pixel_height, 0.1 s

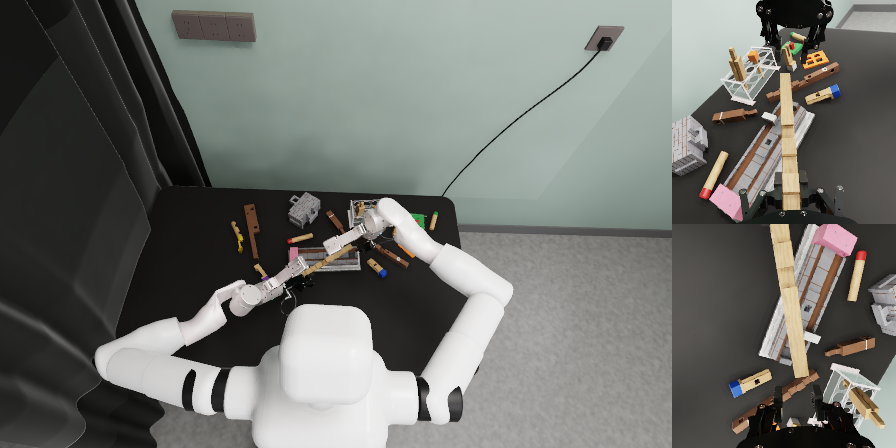R 96 1111 626, -21 96 21, -44 -28 85, 30. L -58 1150 542, 64 50 58, 56 22 -80, 16. Camera 1309, 2 85 53, 100 -3 0

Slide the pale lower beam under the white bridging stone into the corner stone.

R355243199500494495499 L308272159500500500484
